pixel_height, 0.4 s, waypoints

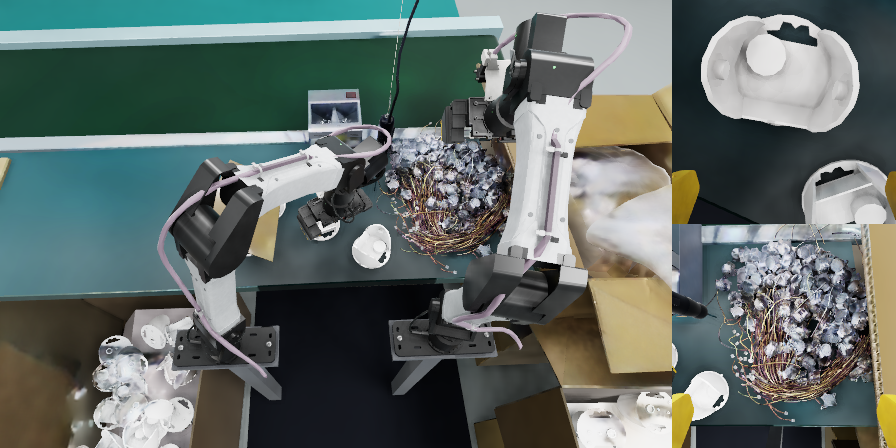R 248 544 489, -2 88 48, 100 1 3, 94. L -12 776 448, -10 98 15, 85 0 53, 93. Camera 865, -1 87 49, 100 1 0

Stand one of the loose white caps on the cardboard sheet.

R481131322500500500501 L329216089506496505501
